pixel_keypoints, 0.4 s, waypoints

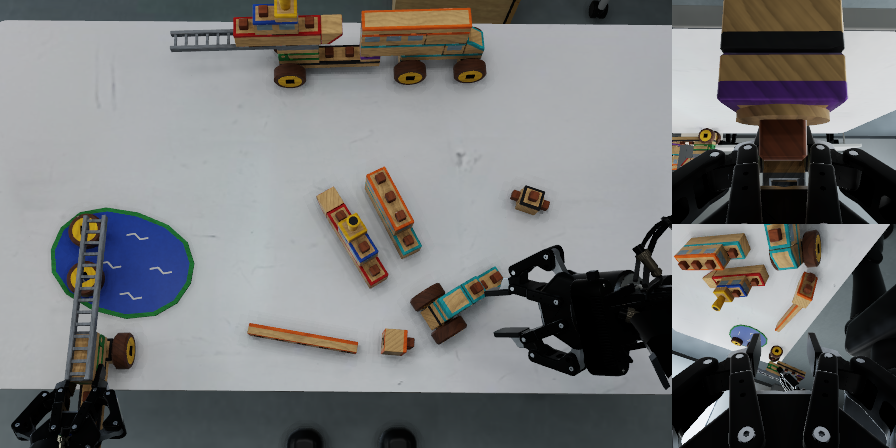R 192 103 789, -62 13 78, 22 97 2, 46. L -329 200 892, -1 -65 76, -100 1 -1, 32. Camera 1005, 0 -26 -97

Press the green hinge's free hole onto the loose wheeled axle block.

R756626500657588500670675500 L226846504246725504261725503
